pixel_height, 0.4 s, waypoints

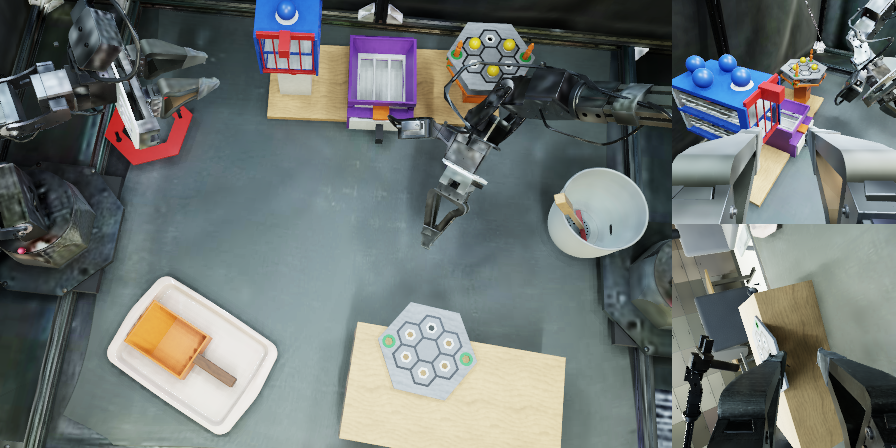R 140 803 226, -50 45 -74, 31 89 34, 21. L -151 646 393, 87 27 40, 42 0 -91, 29. Camera 916, 1 96 30, 100 -1 0

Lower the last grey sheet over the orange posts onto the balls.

R436267124472475517501 L204070271500500500501
